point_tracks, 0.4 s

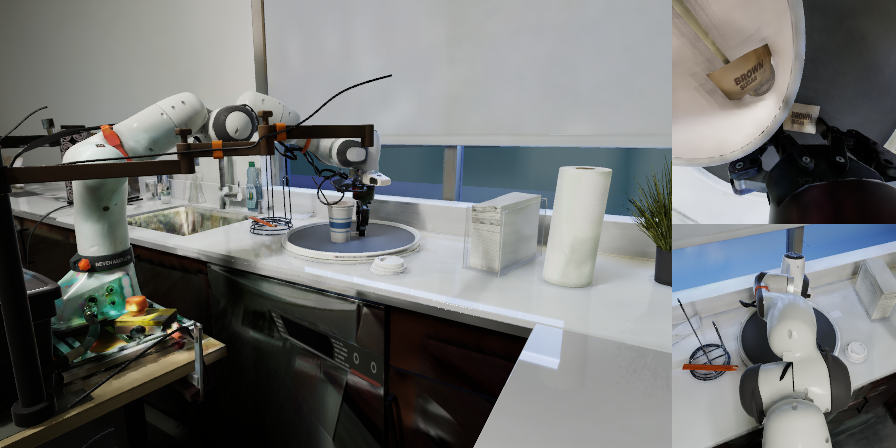R 84 27 1494, -5 97 23, -8 -23 97, 58. Camera 395, -2 -97 -23
0: (363.1, 197.3, 1.467)
1: (362.3, 234.9, 1.456)
2: (359.2, 229.2, 1.532)

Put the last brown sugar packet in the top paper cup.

0: (362.9, 197.4, 1.467)
1: (361.1, 233.3, 1.476)
2: (359.7, 230.9, 1.510)
